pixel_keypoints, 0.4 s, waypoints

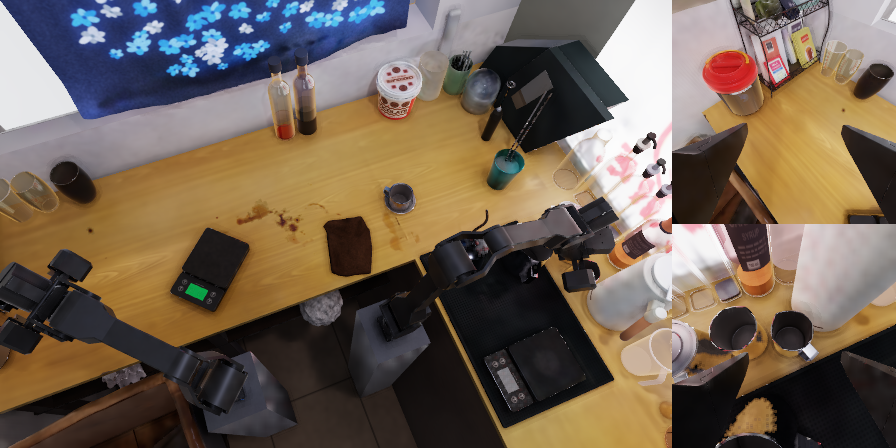R 573 87 1087, 58 39 72, -4 89 -45, 85. L -573 137 879, -72 -1 70, 40 -82 40, 86. Camera 1143, 0 -43 -90

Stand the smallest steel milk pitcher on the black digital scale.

R733546511741542508747607507 L221619500
